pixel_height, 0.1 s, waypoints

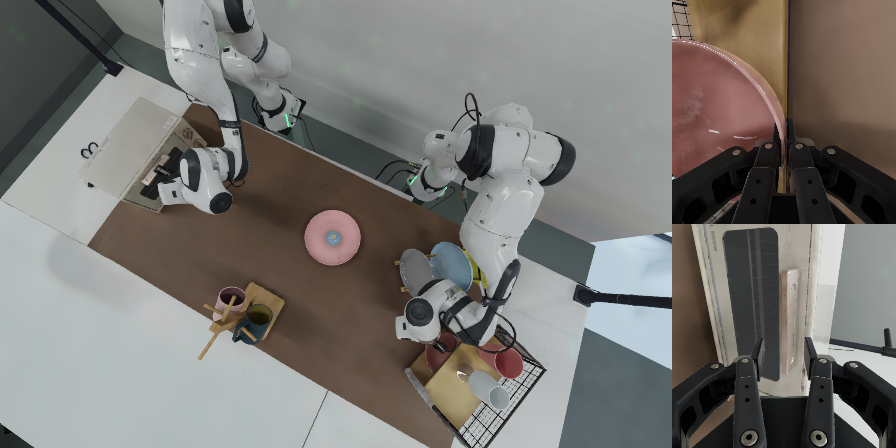R -595 769 349, -81 41 43, -36 -91 19, 41. L 341 915 -225, 38 84 -39, -58 55 60, 6. Camera 967, 0 98 22, 100 0 0

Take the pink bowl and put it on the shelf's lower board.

R166174199500500499499 L431340053501501501494
